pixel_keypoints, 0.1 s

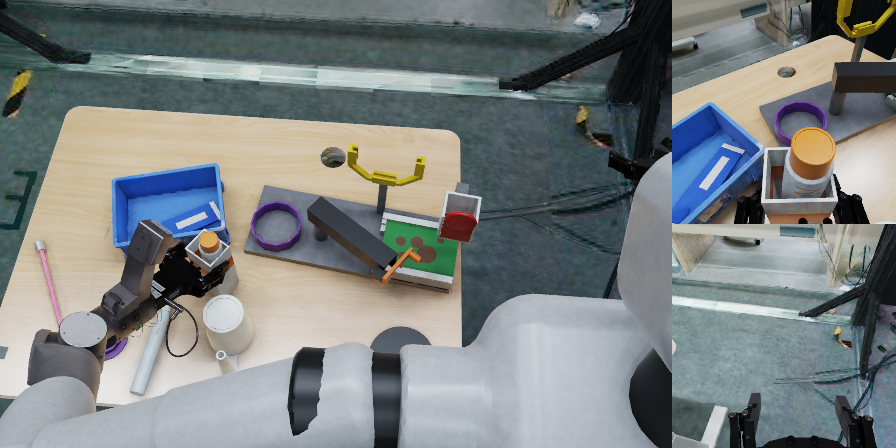R 508 -115 1181, -7 -44 90, 100 -5 5, 70. L -204 54 1119, 54 -41 74, 80 52 -30, 54. Camera 1115, 0 -49 -87

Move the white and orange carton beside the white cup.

L319606506379560511365544499
